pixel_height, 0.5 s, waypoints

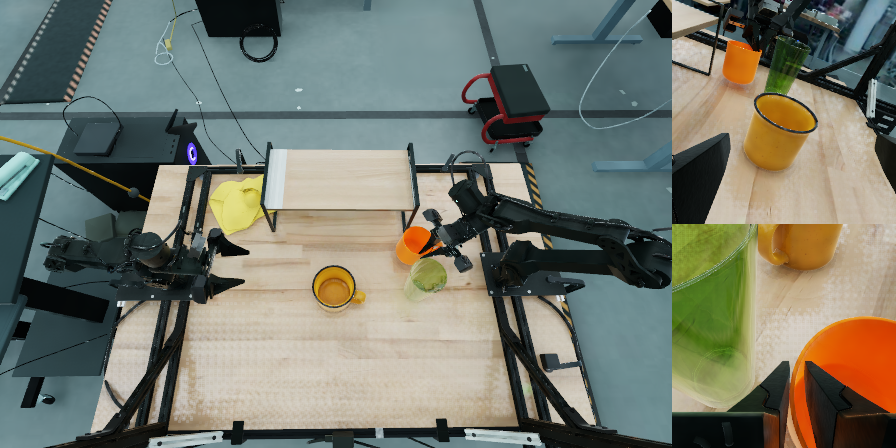R 233 815 297, -73 60 -32, -42 -2 91, 8. L -215 726 234, 98 17 -3, 4 -35 -94, 80. Camera 914, 0 90 43, 100 0 0

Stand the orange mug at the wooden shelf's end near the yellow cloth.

R437225272501541500492 L242267188500500500500
